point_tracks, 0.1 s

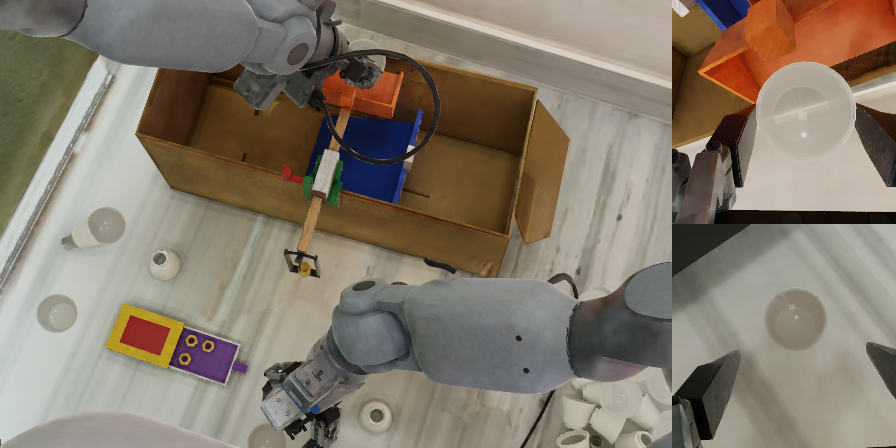R -73 278 1099, -39 55 73, -62 -75 23, 83. L 36 -220 1068, 36 -7 93, -70 -68 22, 59. Camera 1211, 0 -30 -95
0: (315.9, 389.2, 1.011)
1: (306.4, 454.0, 1.087)
2: (261.2, 394.2, 1.111)
10: (329.9, 49.1, 0.957)
11: (342.4, 42.9, 1.077)
12: (383.5, 79.7, 1.059)

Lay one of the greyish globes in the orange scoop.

0: (316.5, 389.5, 1.011)
1: (307.2, 454.6, 1.087)
2: (261.6, 394.5, 1.111)
10: (329.4, 60.4, 0.974)
11: (343.0, 53.9, 1.093)
12: (380.9, 88.2, 1.077)
